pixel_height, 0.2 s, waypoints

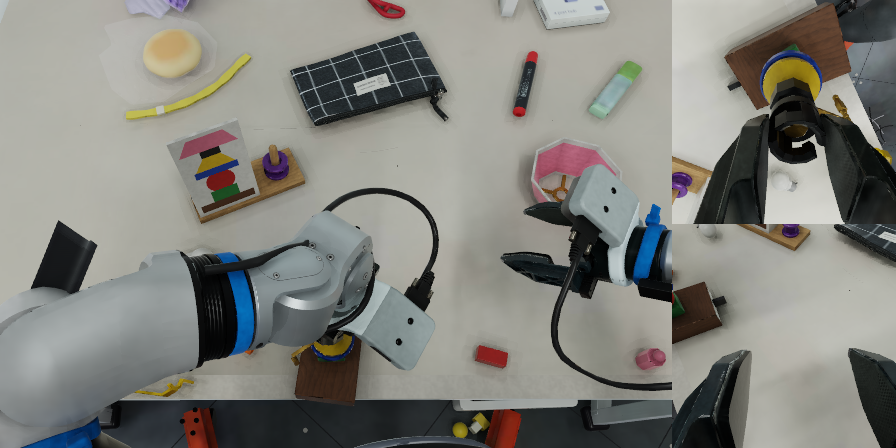R 193 499 229, -71 57 42, 51 0 86, 59. L -2 521 145, 0 100 0, -52 0 -85, 28. Camera 671, 0 90 44, 100 0 0

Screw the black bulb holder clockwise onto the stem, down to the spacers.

R523236171500500500501 L333320151501502499472
